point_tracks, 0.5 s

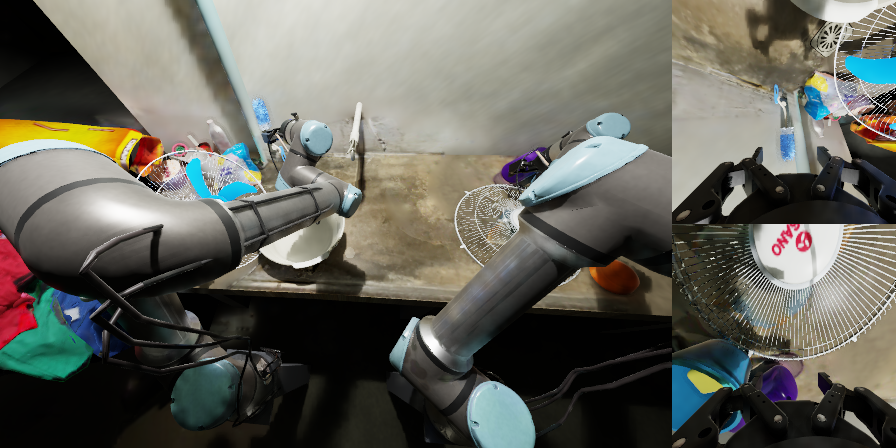R 691 -177 855, 11 17 98, -98 -13 13, 88. L -189 -320 782, -48 -39 78, -85 44 -30, 87. Camera 772, -5 -51 -86
0: (548.2, 162.1, 0.738)
1: (538.6, 177.6, 0.848)
2: (506.9, 174.5, 0.863)
10: (292.0, 132.5, 0.688)
11: (265.4, 134.7, 0.766)
12: (294.5, 124.8, 0.799)

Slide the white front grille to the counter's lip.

0: (545.1, 162.9, 0.746)
1: (536.2, 177.9, 0.856)
2: (504.8, 174.8, 0.871)
10: (291.9, 132.5, 0.688)
11: (265.3, 134.7, 0.766)
12: (294.5, 124.7, 0.798)
